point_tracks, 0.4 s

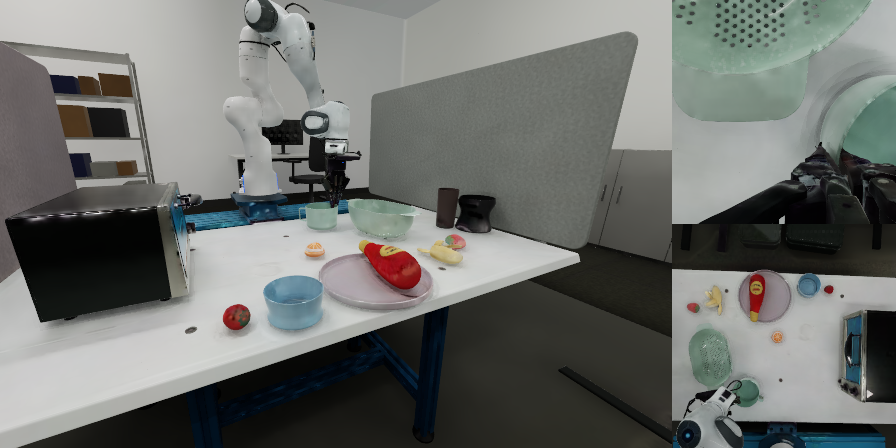R -7 -63 1157, -6 97 23, -78 10 -62, 4. Camera 325, 0 -96 -27
0: (335.8, 178.2, 1.129)
1: (336.5, 208.1, 1.165)
2: (331.8, 208.5, 1.150)

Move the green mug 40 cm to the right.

0: (336.0, 174.7, 1.127)
1: (336.3, 204.9, 1.161)
2: (332.4, 205.2, 1.149)
